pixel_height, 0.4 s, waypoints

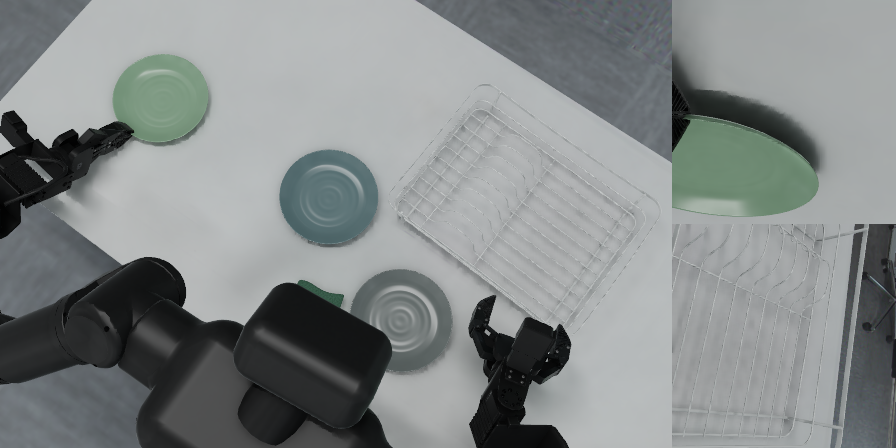R 314 1266 200, 34 60 72, 91 0 -42, 108. L -407 1409 569, 54 59 60, 39 -81 44, 2. Camera 1433, 0 96 26, 100 0 0

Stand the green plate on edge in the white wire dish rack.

L125130028500500500498
